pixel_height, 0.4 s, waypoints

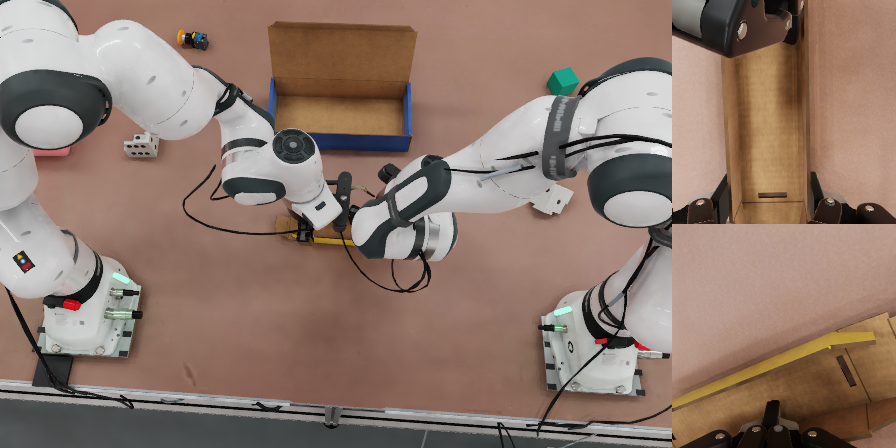R 73 1149 461, -32 95 3, 82 29 -49, 0. L -40 1144 482, 6 100 0, -10 0 -100, 56. Camera 1166, 1 92 39, 100 -2 0

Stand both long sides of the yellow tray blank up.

R363240005497502492501 L311228023500500499499
